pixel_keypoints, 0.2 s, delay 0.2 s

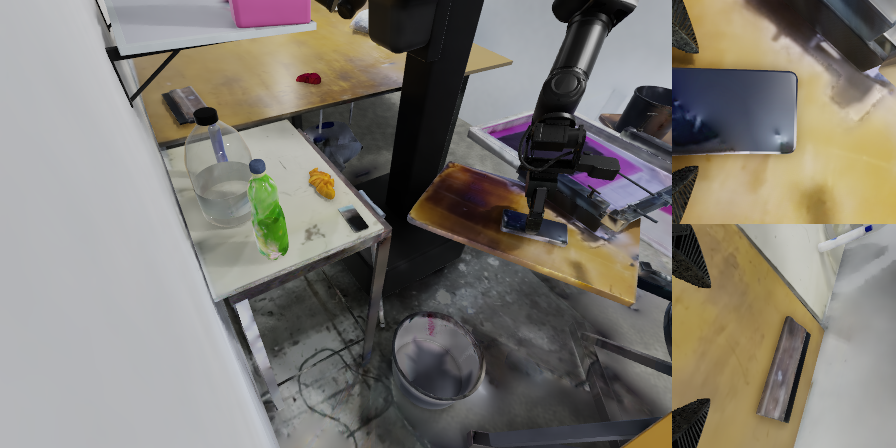R -342 -806 1356, -42 90 -8, -85 -37 39, 95. L 490 7 862, 16 74 66, -39 66 -64, 95. Camera 645, 0 -70 -71

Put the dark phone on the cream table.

L700449502689526505690485499
